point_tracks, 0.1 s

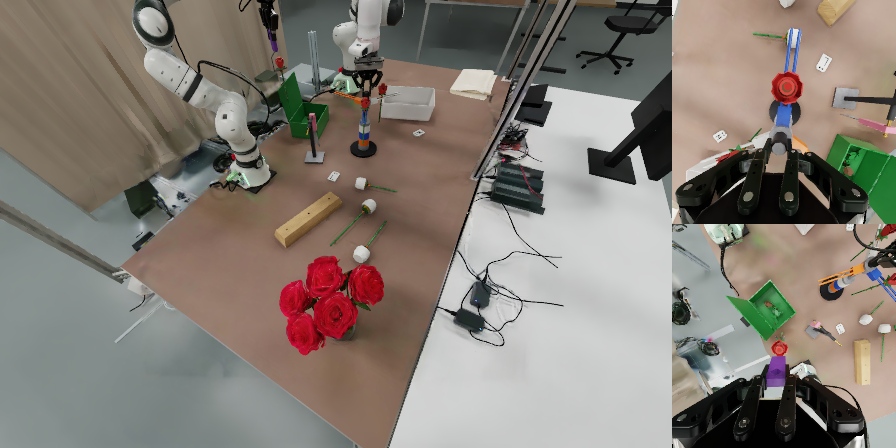R -276 -811 1067, 0 63 78, 58 63 -51, 29. L 142 -612 1152, 5 58 82, -100 4 4, 28. Camera 882, -5 -60 -80
0: (266.0, -0.4, 0.974)
1: (269.7, 35.3, 1.080)
2: (274.8, 38.1, 1.055)
10: (367.6, 64.8, 1.054)
11: (361.2, 93.4, 1.153)
12: (371.4, 92.8, 1.151)

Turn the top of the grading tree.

0: (266.0, -0.4, 0.974)
1: (271.2, 36.1, 1.072)
2: (273.3, 37.2, 1.062)
10: (369.1, 65.8, 1.059)
11: (365.1, 94.4, 1.155)
12: (369.4, 94.1, 1.156)
